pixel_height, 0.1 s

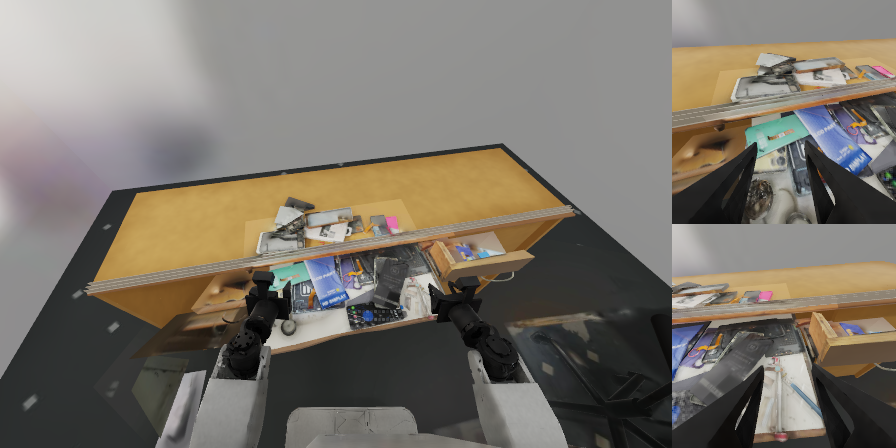R 293 619 280, -12 39 91, 99 4 11, 55. L -159 609 281, 9 44 89, 100 -2 -9, 56. Base. Camera 725, 0 77 63, 100 0 0

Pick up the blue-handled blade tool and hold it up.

R450289106498487496483 L287279133491512503473 B500500500
